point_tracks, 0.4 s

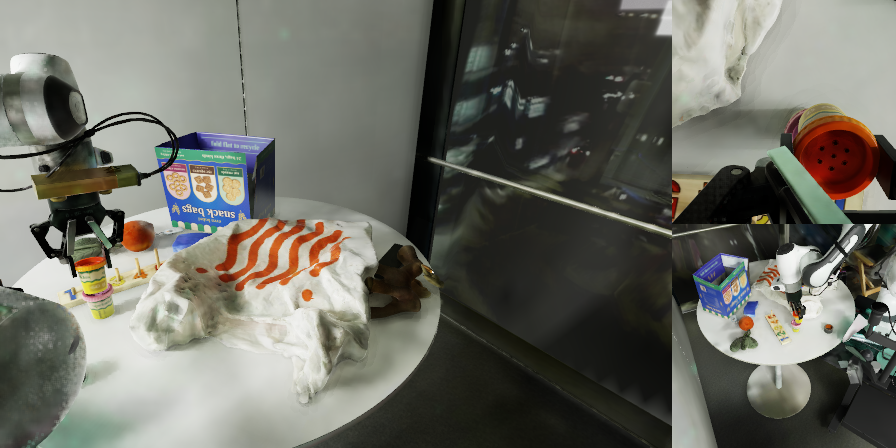R -439 77 710, 5 96 28, -74 23 -64, 51. Camera 499, 3 -90 -44
0: (75.0, 201.8, 0.676)
1: (112.7, 261.3, 0.732)
2: (67.7, 273.2, 0.687)

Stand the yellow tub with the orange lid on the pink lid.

0: (75.8, 201.5, 0.681)
1: (100.8, 263.1, 0.727)
2: (81.0, 268.3, 0.707)
